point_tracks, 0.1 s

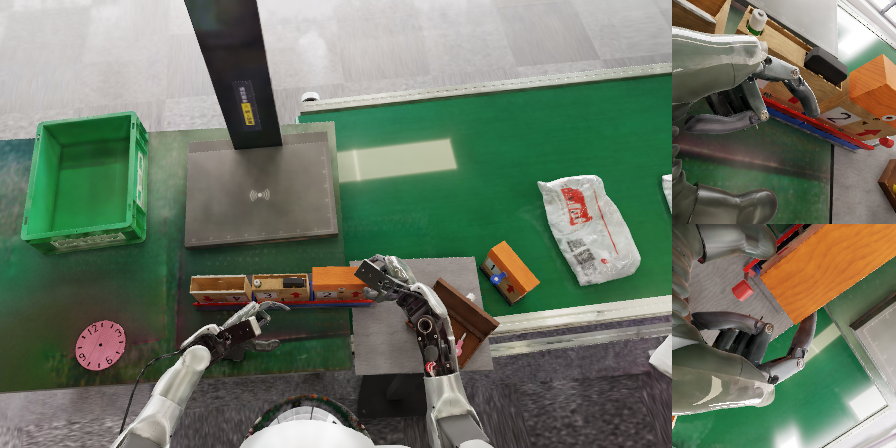R 77 136 1202, -73 30 62, -1 -90 43, 45, tips 23 108 121, 23 162 124, 2 108 56, -15 114 66, -36 110 60. L -140 255 1177, 90 38 22, -30 89 -33, 68, tips 22 -102 129, 23 -182 126, 2 -109 60, -15 -115 69, -37 -114 64. Camera 1300, -1 -43 -90
0: (406.5, 267.0, 1.128)
1: (367.5, 291.5, 1.188)
2: (366.6, 266.5, 1.216)
3: (0.023, 0.108, 0.121)
4: (0.023, 0.162, 0.124)
5: (0.002, 0.108, 0.056)
6: (-0.015, 0.114, 0.066)
7: (-0.036, 0.110, 0.060)
10: (231.5, 312.1, 1.151)
11: (271.9, 346.9, 1.162)
12: (284.3, 311.9, 1.191)
13: (0.022, -0.102, 0.129)
14: (0.023, -0.182, 0.126)
15: (0.002, -0.109, 0.060)
16: (-0.015, -0.115, 0.069)
17: (-0.037, -0.114, 0.064)

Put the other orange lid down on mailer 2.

0: (405.6, 266.0, 1.127)
1: (366.9, 282.2, 1.198)
2: (366.6, 274.6, 1.207)
3: (0.023, 0.107, 0.121)
4: (0.023, 0.161, 0.124)
10: (231.4, 312.1, 1.151)
11: (271.6, 347.7, 1.161)
12: (284.5, 311.1, 1.192)
14: (0.023, -0.181, 0.126)
